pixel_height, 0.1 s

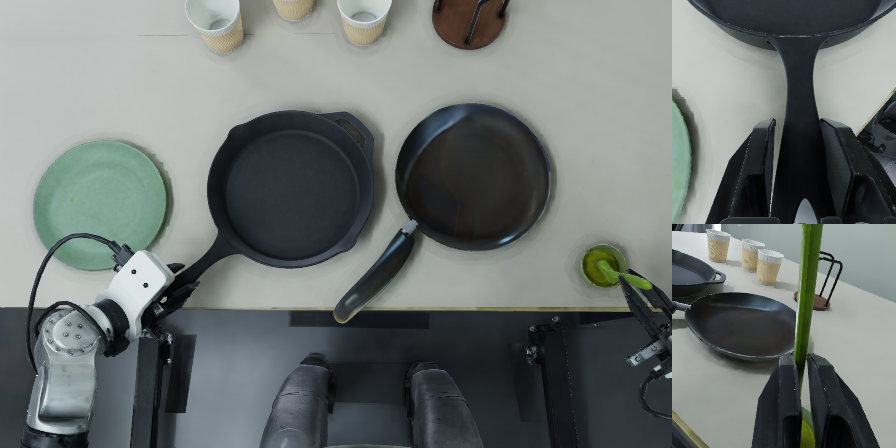R 308 747 87, -53 9 85, 82 -23 53, 6. L -210 800 100, 52 70 50, 69 0 -73, 25. Camera 865, -3 98 20, 100 3 0

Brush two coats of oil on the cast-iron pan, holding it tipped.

R621285122500499500494 L186278065500500500475
